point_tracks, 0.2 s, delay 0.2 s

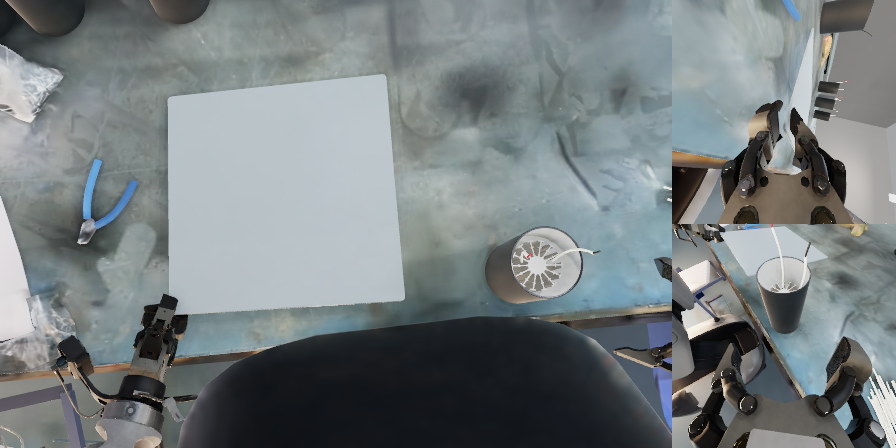R 374 100 870, -81 -34 48, 46 -88 14, 120. L -234 114 958, 13 -82 56, 15 -54 -82, 9. Camera 1015, 0 -15 -99
0: (734.6, 343.9, 0.812)
1: (609.4, 353.4, 0.860)
2: (653.2, 254.6, 0.880)
10: (143.1, 387.9, 0.891)
11: (167.6, 301.3, 0.946)
12: (168.6, 310.7, 0.970)

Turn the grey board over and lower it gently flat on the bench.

0: (734.5, 344.0, 0.812)
1: (609.2, 353.8, 0.860)
2: (653.3, 254.4, 0.880)
10: (145.4, 387.9, 0.904)
11: (170.6, 304.1, 0.963)
12: (171.7, 310.4, 0.979)
